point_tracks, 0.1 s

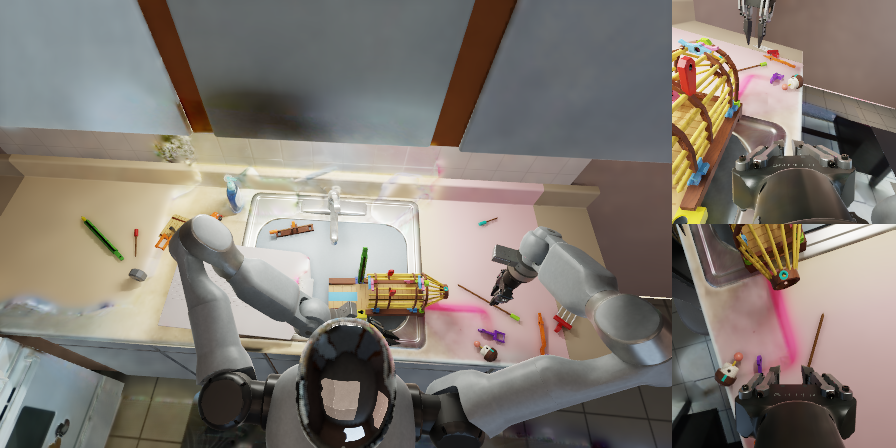R 472 227 1185, -9 57 82, 34 -76 56, 31. L 182 347 1161, 84 33 43, 7 72 -69, 13. Camera 1228, 1 -52 -85
0: (509.7, 281.4, 1.087)
1: (490.9, 306.4, 1.171)
2: (492.9, 292.0, 1.199)
10: (364.8, 332.1, 1.110)
11: (398.4, 345.9, 1.150)
12: (396.4, 335.6, 1.173)

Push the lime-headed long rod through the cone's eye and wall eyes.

0: (518.8, 284.3, 1.086)
1: (497.7, 307.7, 1.173)
2: (500.4, 293.3, 1.200)
10: (364.9, 332.1, 1.109)
11: (398.5, 346.1, 1.150)
12: (396.4, 335.5, 1.173)
